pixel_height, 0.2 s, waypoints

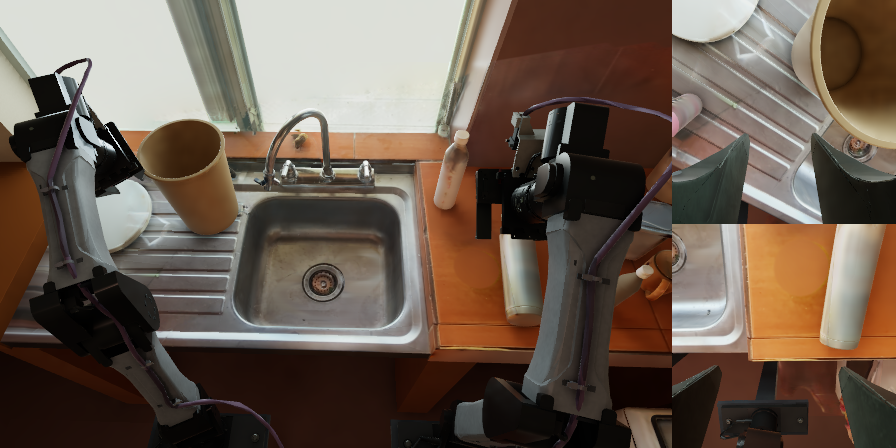R 263 546 348, 4 86 51, 100 -1 -5, 87. L -415 590 499, -23 81 54, 83 -12 55, 45. Camera 872, -2 83 56, 100 2 0

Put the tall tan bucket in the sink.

L128166286509496506499
